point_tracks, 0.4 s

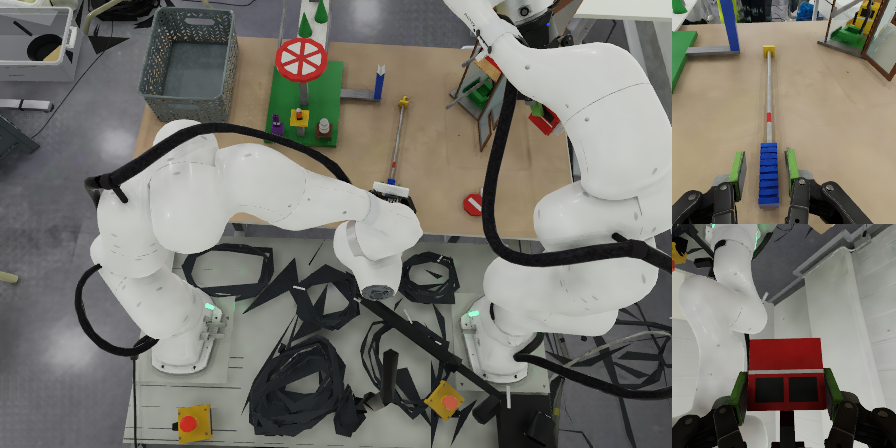R 398 -222 894, 44 80 41, 80 -55 23, 63. L 139 -91 1250, 15 -69 71, 98 17 -5, 37. Camera 1178, 1 -37 -93
0: (535.4, 40.5, 0.844)
1: (536.8, 114.3, 0.885)
2: (568.4, 91.8, 0.903)
10: (386.2, 220.4, 1.165)
11: (400.9, 190.4, 1.249)
12: (379.0, 186.7, 1.252)

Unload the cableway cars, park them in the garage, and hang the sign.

0: (535.4, 40.5, 0.844)
1: (544.7, 108.7, 0.889)
2: (560.9, 97.2, 0.899)
10: (387.0, 215.0, 1.201)
11: (401.6, 186.3, 1.285)
12: (380.4, 182.6, 1.288)
